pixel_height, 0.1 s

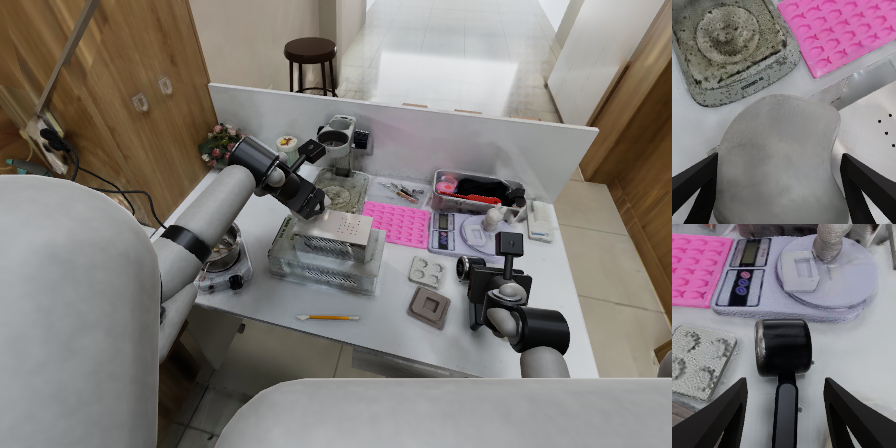R 310 581 406, 12 58 81, 99 0 -15, 48. L -66 505 551, 37 82 42, 74 1 -67, 75. Base. Camera 679, -1 72 69, 100 1 0

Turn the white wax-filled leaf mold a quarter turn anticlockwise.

R485274098500500500499 L309202175500485500495 B500500500
